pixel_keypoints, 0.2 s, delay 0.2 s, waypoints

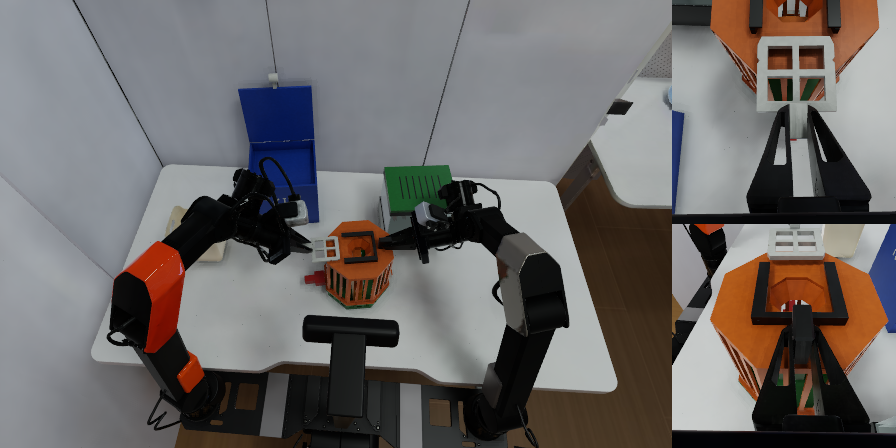R 109 42 867, -97 20 16, -9 -84 54, 12. L -61 49 850, 73 32 61, 10 83 -55, 11. Camera 933, 0 -55 -84

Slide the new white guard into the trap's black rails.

R605513502550536508549524500 L430505501476539505475527498
